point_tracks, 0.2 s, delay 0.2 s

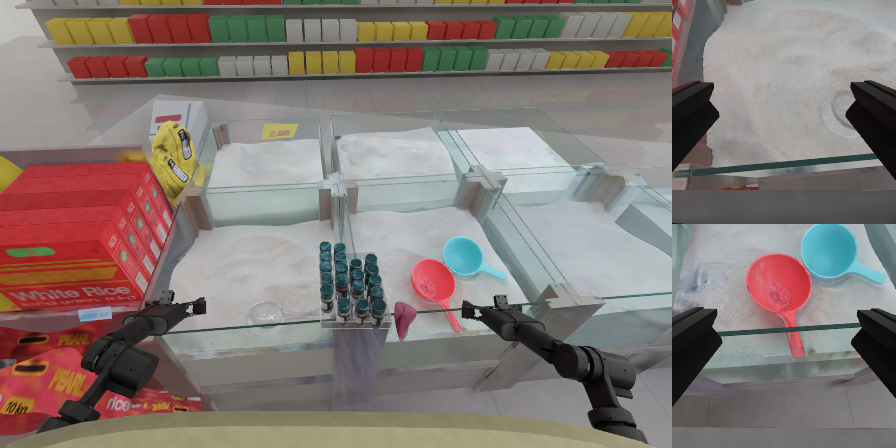R 404 224 893, -1 -4 100, 100 0 1, 78. L -416 214 890, -2 -3 100, 100 1 2, 78. Base. Camera 901, 1 -71 -70
0: (503.4, 318.8, 0.773)
1: (463.2, 304.2, 0.893)
2: (498.1, 304.1, 0.894)
10: (164.4, 314.2, 0.770)
11: (204.2, 300.9, 0.892)
12: (168.7, 300.6, 0.889)
base: (0.000, 0.000, 0.000)

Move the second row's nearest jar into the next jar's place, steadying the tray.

0: (503.5, 318.8, 0.773)
1: (463.2, 304.2, 0.893)
2: (498.1, 304.1, 0.894)
base: (0.019, -0.007, 0.009)
